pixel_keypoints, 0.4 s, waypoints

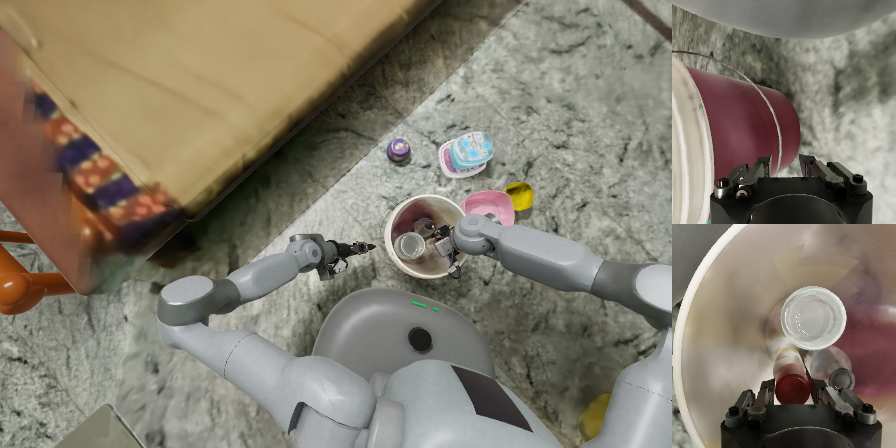R 334 60 1121, 1 12 99, -49 -86 11, 36. L 114 79 1169, 70 -3 71, -69 20 69, 30. Camera 1305, -1 -12 -99

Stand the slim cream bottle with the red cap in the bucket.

R611525541602532539599525535 L510539500529537497539533503
